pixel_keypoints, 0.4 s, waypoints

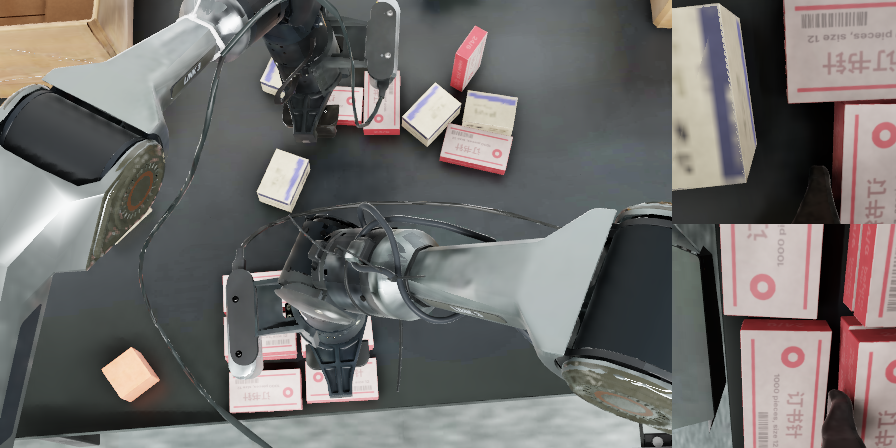R 0 99 828, 3 31 95, -7 -95 31, 41. L -10 -126 918, 19 33 93, -7 94 -32, 54. Camera 853, -4 -31 -95

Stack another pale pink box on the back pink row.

R549548459541657464539536468 L465231501490352505493283497
